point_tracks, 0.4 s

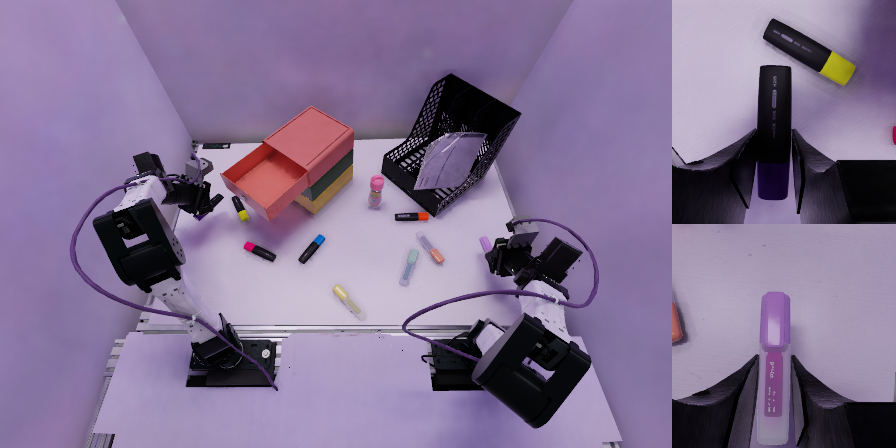R 432 83 848, -10 -43 90, 99 -12 5, 25. L -394 -58 944, 36 -8 93, 85 43 -30, 27. Camera 854, -2 -52 -85
0: (520.5, 279.8, 0.740)
1: (484.9, 254.9, 0.847)
2: (500.6, 252.9, 0.849)
10: (174.3, 206.1, 0.833)
11: (213.2, 208.4, 0.937)
12: (202.0, 202.1, 0.951)

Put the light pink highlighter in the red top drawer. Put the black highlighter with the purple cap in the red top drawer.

0: (520.3, 279.8, 0.741)
1: (489.4, 254.2, 0.848)
2: (496.4, 253.3, 0.849)
10: (175.1, 206.9, 0.835)
11: (210.5, 207.6, 0.944)
12: (205.8, 204.9, 0.950)
